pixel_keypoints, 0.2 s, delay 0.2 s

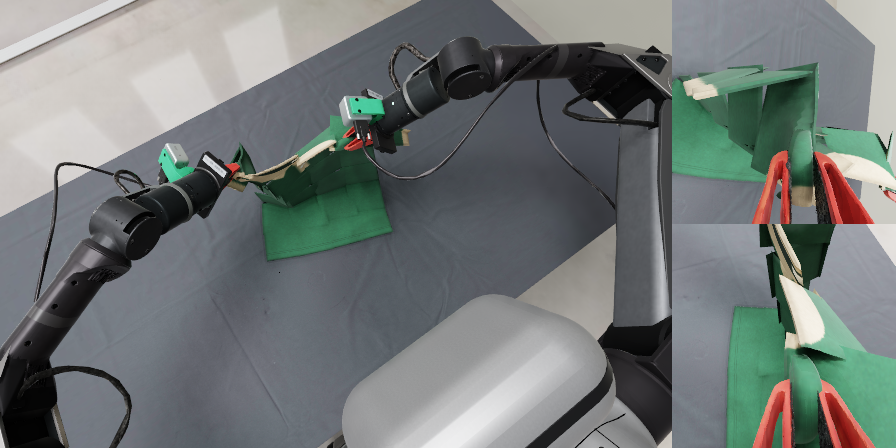R 26 -149 701, -70 30 64, -20 -95 23, 12. L -180 -89 679, 35 -42 83, 54 -64 -55, 12. Camera 926, 0 -33 -94

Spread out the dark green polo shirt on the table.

R568326499515382500513368497 L356456502402413507398425497
